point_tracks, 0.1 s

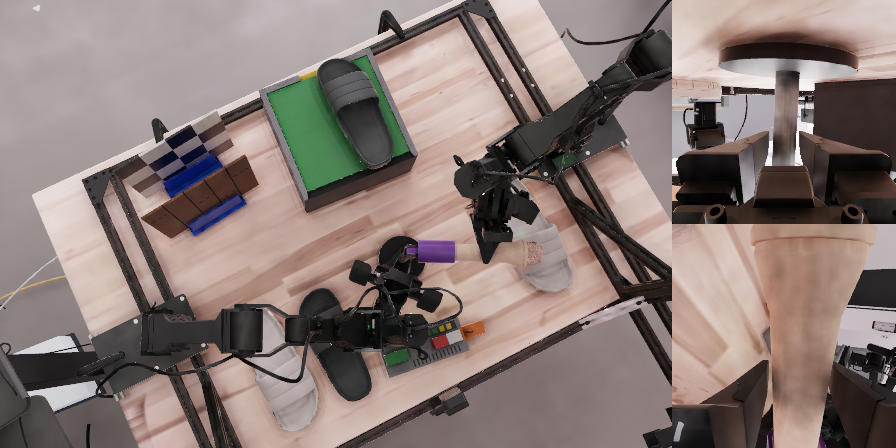R 287 55 1258, -3 91 42, -5 42 -91, 38. L 143 66 1333, 35 -82 46, -93 -36 7, 24. Camera 1386, 1 -18 -98
0: (492.8, 194.9, 1.207)
1: (482.0, 245.6, 1.284)
2: (486.8, 259.4, 1.231)
10: (387.2, 307.3, 1.278)
11: (395.8, 252.2, 1.335)
12: (416.0, 260.1, 1.332)

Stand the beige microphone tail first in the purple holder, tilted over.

0: (491.9, 194.2, 1.209)
1: (479.8, 242.4, 1.295)
2: (486.0, 260.7, 1.227)
10: (387.2, 307.4, 1.278)
11: (391.2, 250.4, 1.335)
12: (420.6, 261.9, 1.331)
